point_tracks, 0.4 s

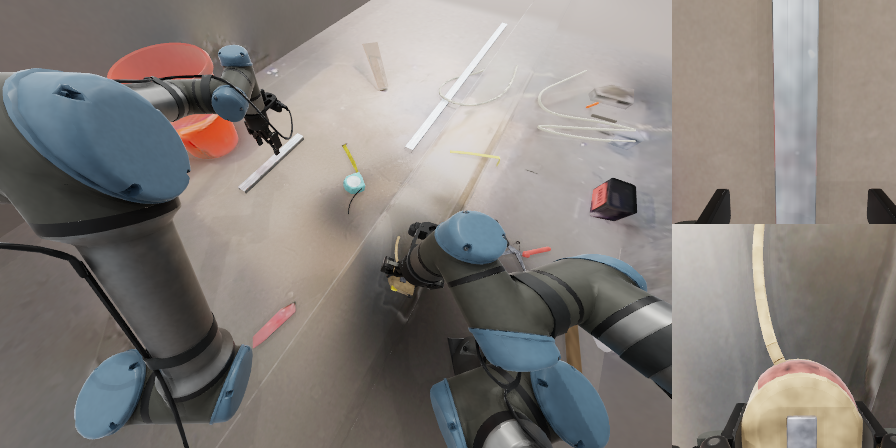R 183 151 540, 1 43 90, 94 32 -16, 69. L -269 -301 783, 0 43 90, 82 52 -25, 87. Camera 650, -1 -43 -90
0: (417.7, 268.8, 0.431)
1: (386.1, 272.7, 0.546)
2: (417.5, 284.1, 0.533)
10: (258.4, 122.7, 0.674)
11: (279.2, 155.1, 0.769)
12: (259.7, 143.9, 0.796)

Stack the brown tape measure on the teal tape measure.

0: (399.6, 214.5, 0.450)
1: (379.4, 231.5, 0.562)
2: (395.9, 237.0, 0.555)
10: (258.5, 122.7, 0.674)
11: (279.2, 155.1, 0.769)
12: (259.8, 143.9, 0.796)
